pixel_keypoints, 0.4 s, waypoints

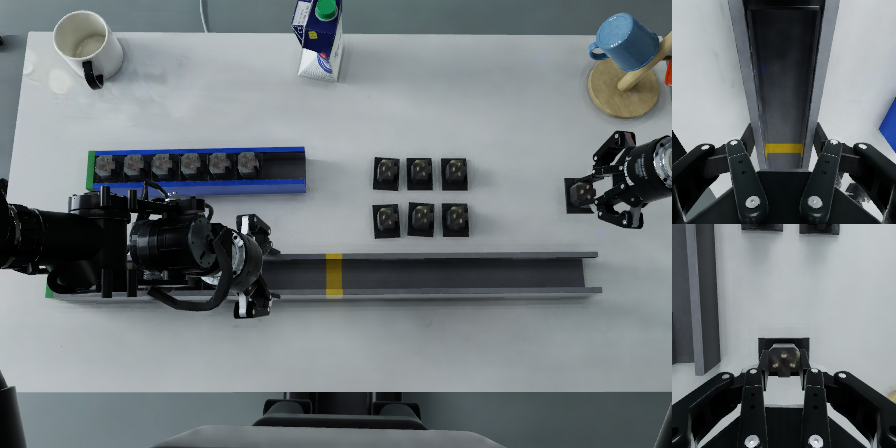R 375 -47 859, -26 16 95, 0 -99 17, 32. L -93 75 853, 30 22 93, -1 -97 23, 62. Camera 904, 1 -23 -97

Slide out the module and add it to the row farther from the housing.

R746388529695439528693395524 L400557500438538499437613501
